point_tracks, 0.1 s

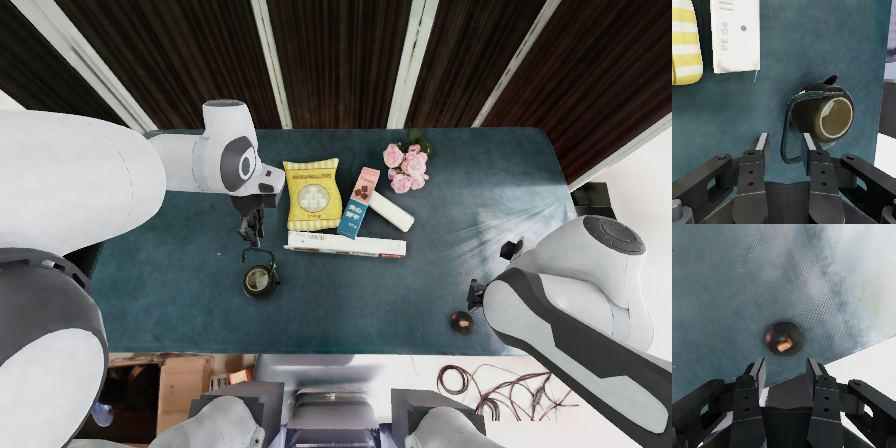R 328 192 631, -6 55 83, 89 41 -20, 37. L -201 32 725, -1 75 66, -6 66 -75, 30. Camera 775, -2 -40 -92
0: (516.2, 291.7, 0.532)
1: (471.4, 304.8, 0.637)
2: (497.3, 317.0, 0.626)
10: (247.4, 198.1, 0.646)
11: (254.1, 243.5, 0.706)
12: (259.3, 230.0, 0.743)

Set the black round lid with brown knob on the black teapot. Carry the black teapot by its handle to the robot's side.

0: (516.1, 291.8, 0.532)
1: (471.4, 304.8, 0.638)
2: (497.0, 317.0, 0.626)
10: (247.2, 198.7, 0.645)
11: (253.9, 244.0, 0.705)
12: (259.1, 230.5, 0.742)
